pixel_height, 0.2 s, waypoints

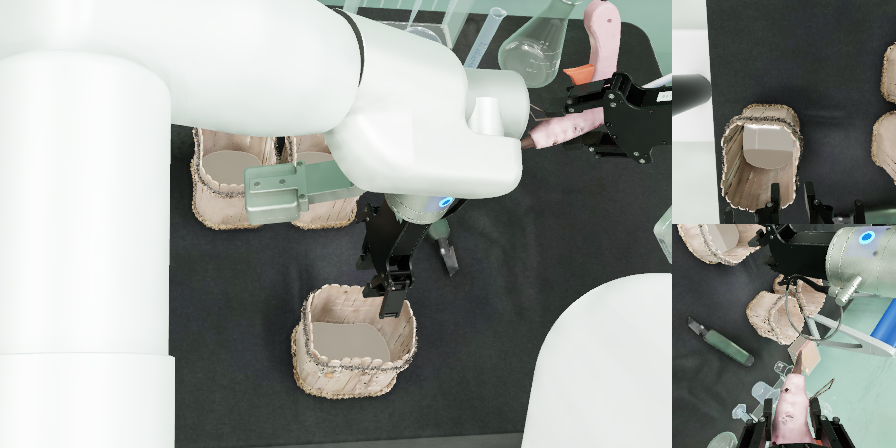R 334 583 470, -61 72 34, -67 -69 26, 35. L 186 741 382, -4 100 -6, -20 5 98, 24. Camera 868, 17 85 50, 98 -20 0

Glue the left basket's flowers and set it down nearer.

R572122286500501499465 L343239137472434478502
